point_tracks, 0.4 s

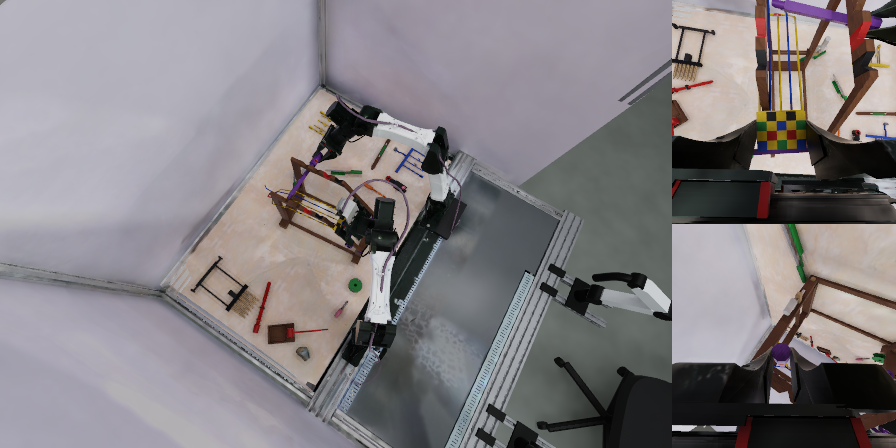R -64 -247 1168, -63 30 72, 71 60 37, 24. L 26 -3 1068, -72 -26 64, 49 -85 20, 72. Camera 1298, 1 -28 -96
0: (339.3, 140.1, 1.082)
1: (314.0, 152.0, 1.160)
2: (322.7, 160.2, 1.176)
10: (372.3, 233.3, 0.991)
11: (350.4, 211.6, 1.078)
12: (337.1, 235.1, 1.059)

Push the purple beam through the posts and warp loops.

0: (343.0, 136.4, 1.090)
1: (320.5, 150.7, 1.174)
2: (324.5, 154.4, 1.181)
10: (372.3, 233.3, 0.991)
11: (347.5, 216.7, 1.074)
12: (340.1, 229.8, 1.063)
